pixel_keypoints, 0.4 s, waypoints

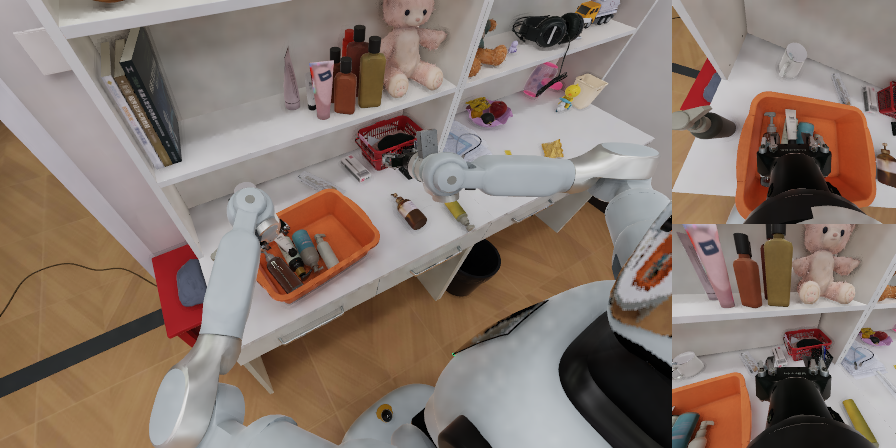R 174 -214 947, -20 -36 91, 97 -22 13, 65. L -175 49 933, 0 23 97, 73 -66 16, 56. Camera 895, 0 -61 -79

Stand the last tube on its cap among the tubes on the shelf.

R577409508547403508575394507 L431501511454508505433537502
